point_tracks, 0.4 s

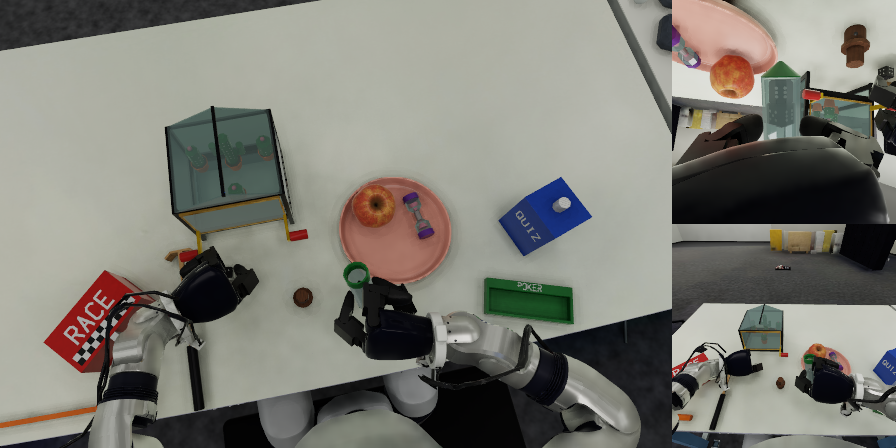R 38 97 622, -34 -58 74, -89 44 -6, 33, tips -20 63 131, -21 101 125, -47 35 52. L -191 79 735, -5 -33 94, 99 -11 2, 35, tips 21 62 133, 18 100 131, 49 36 55. Camera 755, 0 -30 -95
0: (399.6, 358.8, 0.534)
1: (378.6, 283.0, 0.624)
2: (346.0, 299.6, 0.621)
3: (-0.020, 0.063, 0.131)
4: (-0.021, 0.101, 0.125)
5: (-0.047, 0.035, 0.052)
10: (208.2, 306.0, 0.622)
11: (240.3, 268.6, 0.736)
12: (207.9, 272.1, 0.735)
13: (0.021, 0.062, 0.133)
14: (0.018, 0.100, 0.131)
15: (0.049, 0.036, 0.055)

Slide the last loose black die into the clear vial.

0: (399.6, 358.6, 0.534)
1: (368.5, 288.0, 0.623)
2: (356.2, 294.3, 0.622)
4: (-0.021, 0.102, 0.125)
10: (210.7, 305.9, 0.632)
11: (244.1, 269.0, 0.745)
12: (208.4, 272.7, 0.744)
13: (0.021, 0.062, 0.132)
14: (0.018, 0.100, 0.130)
